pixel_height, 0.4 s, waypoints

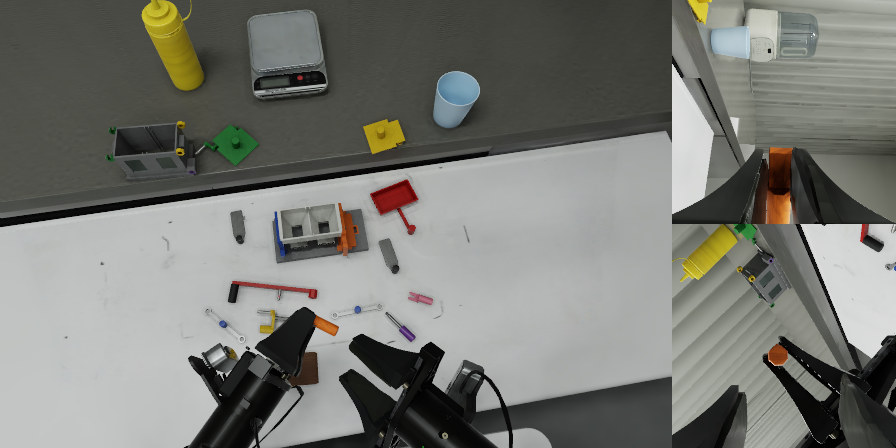R 23 534 45, -71 30 64, -29 70 -65, 48. L -40 550 96, 56 -4 82, -3 -100 -3, 11. Camera 794, 0 92 38, 100 0 0

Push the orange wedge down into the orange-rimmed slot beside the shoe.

R360354267512503497499 L304320257506500497489
